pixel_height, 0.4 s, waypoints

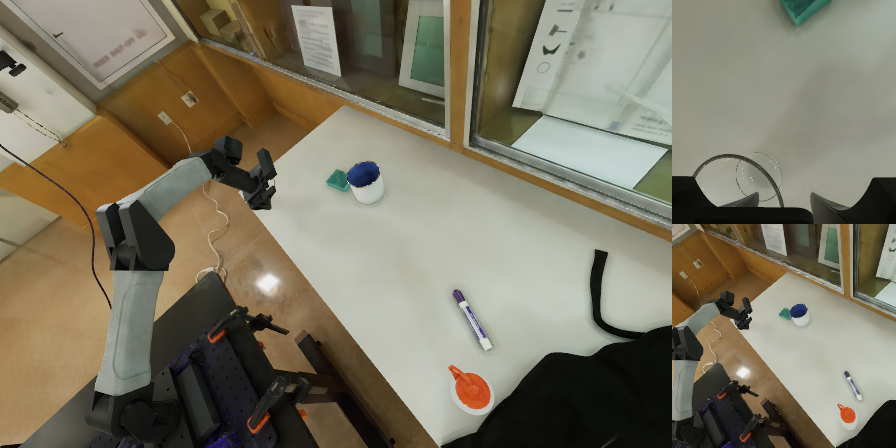R -440 559 537, 25 93 28, 31 20 -93, 53. Camera 617, -28 79 55, 94 33 0

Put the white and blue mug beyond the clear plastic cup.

R253176158520499495501
